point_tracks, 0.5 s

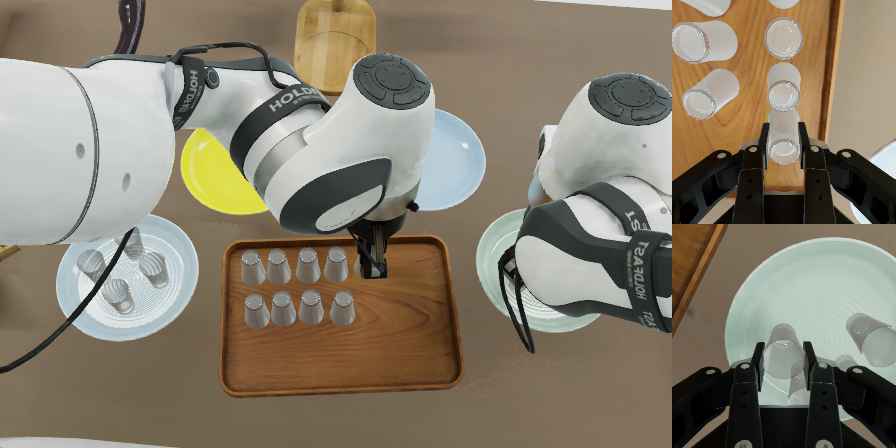R 247 59 885, -2 49 87, 80 -52 31, 33. L 41 43 893, -2 48 87, -4 -87 48, 27. Camera 850, 2 -49 -87
0: (556.4, 224.4, 0.780)
1: (513.4, 281.2, 0.876)
2: (543.0, 258.9, 0.893)
10: (374.0, 210.5, 0.788)
11: (366.8, 240.7, 0.904)
12: (369.1, 273.4, 0.881)

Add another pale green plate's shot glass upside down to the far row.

0: (578.5, 198.6, 0.738)
1: (533.3, 255.5, 0.837)
2: (544.8, 247.7, 0.844)
10: (373.2, 205.6, 0.777)
11: (365.2, 228.7, 0.899)
12: (368.7, 278.4, 0.864)
